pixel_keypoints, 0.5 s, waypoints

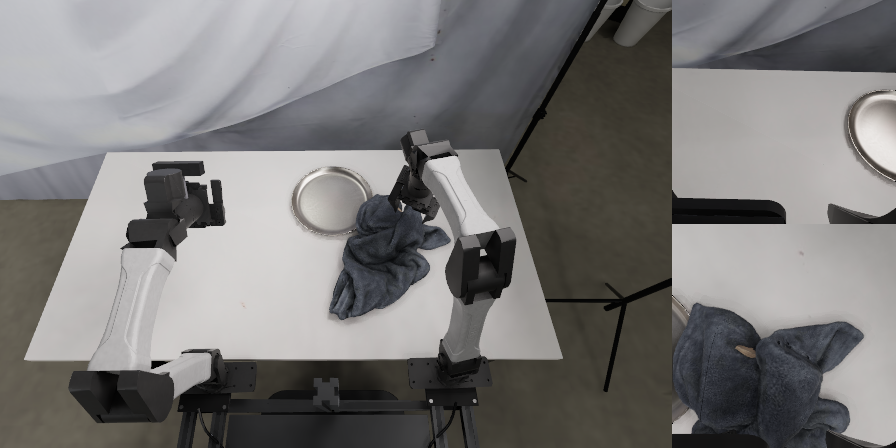R 196 -24 938, 13 30 95, 88 40 -25, 74. L -306 -27 839, 0 -36 93, 100 -1 0, 73. Camera 975, -1 -48 -88

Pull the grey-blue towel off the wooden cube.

R577469581558483570589502571 L353512500393483500352483500
